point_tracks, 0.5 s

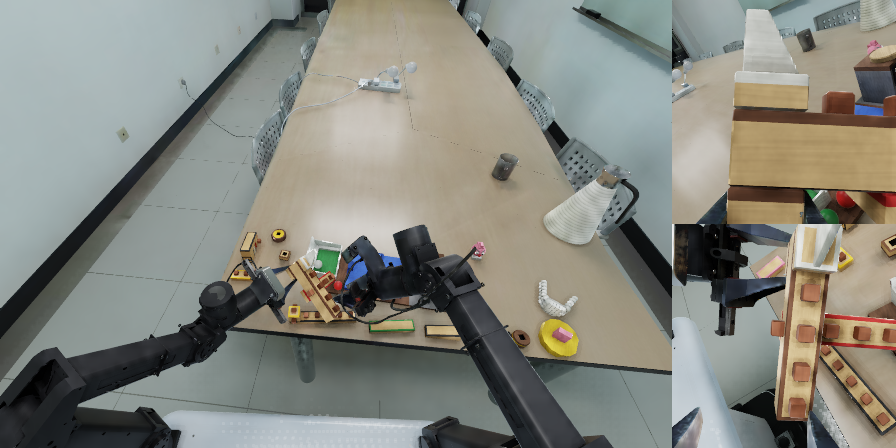R 22 144 619, -76 28 58, 51 -31 81, 51. L -111 123 722, 74 -45 49, 57 81 -12, 31. Camera 820, 2 -67 -74
0: (396.4, 283.1, 0.549)
1: (337.8, 301.2, 0.590)
2: (354.0, 284.4, 0.648)
10: (247.3, 302.6, 0.663)
11: (296.7, 282.8, 0.719)
12: (285.2, 265.5, 0.725)

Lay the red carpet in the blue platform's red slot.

0: (388.7, 297.4, 0.550)
1: (329.5, 302.3, 0.601)
2: (349.0, 285.4, 0.654)
10: (237.4, 296.4, 0.667)
11: (283.7, 268.3, 0.706)
12: (278.8, 261.7, 0.709)
